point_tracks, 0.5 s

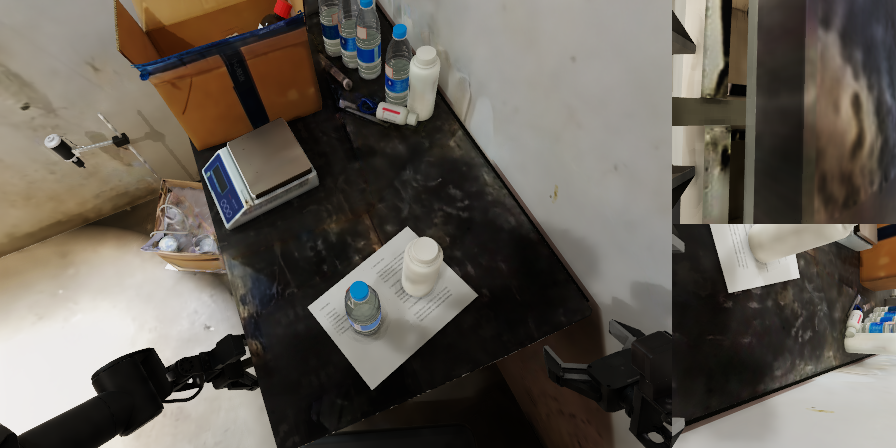R 382 176 654, -20 -45 87, 94 -35 3, 107. L -176 316 945, 65 10 75, 39 81 -44, 80. Camera 832, -11 -43 -89
0: (634.4, 392.7, 0.549)
1: (535.9, 346.6, 0.651)
2: (607.7, 318.7, 0.656)
10: (215.9, 367.8, 0.855)
11: (267.4, 380.2, 0.923)
12: (254.4, 339.0, 0.968)

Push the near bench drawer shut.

10: (199.2, 372.1, 0.835)
11: (253.6, 384.2, 0.902)
12: (241.2, 342.1, 0.946)
